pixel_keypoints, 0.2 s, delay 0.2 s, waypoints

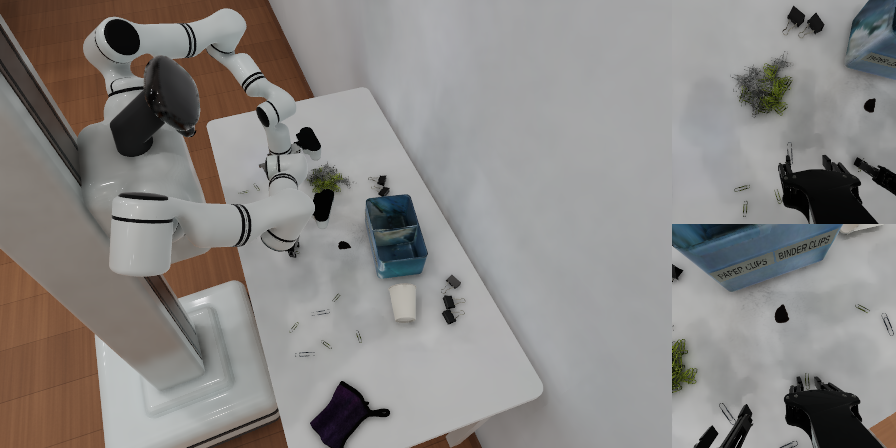R -115 68 1264, 0 58 81, -14 81 -58, 28. L -137 -62 1324, 2 62 79, 37 73 -58, 62. Camera 1088, 0 -58 -82

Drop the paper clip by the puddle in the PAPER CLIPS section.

R454501504459530502457548506 L449429514458486513449458512
